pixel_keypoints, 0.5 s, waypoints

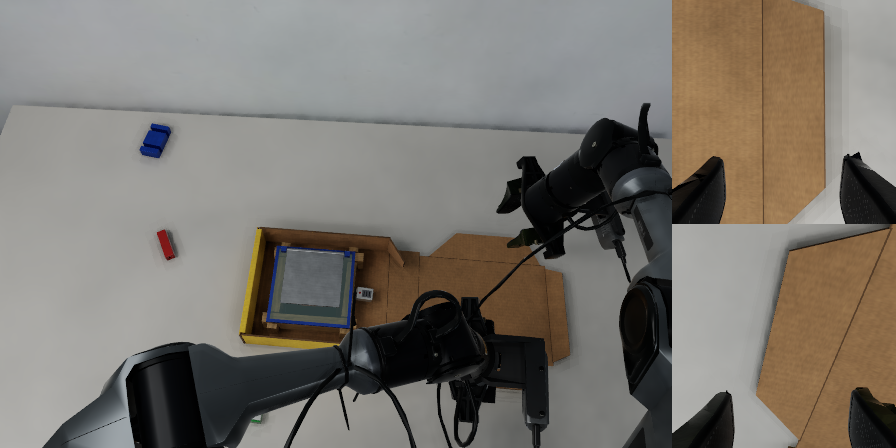R 260 2 834, -26 38 89, 15 93 -35, 48. L 188 181 736, 38 31 87, -9 95 -29, 49. Camera 821, 0 -46 -89

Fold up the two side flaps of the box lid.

R745450493691470497696539490 L626694500643753499644665501
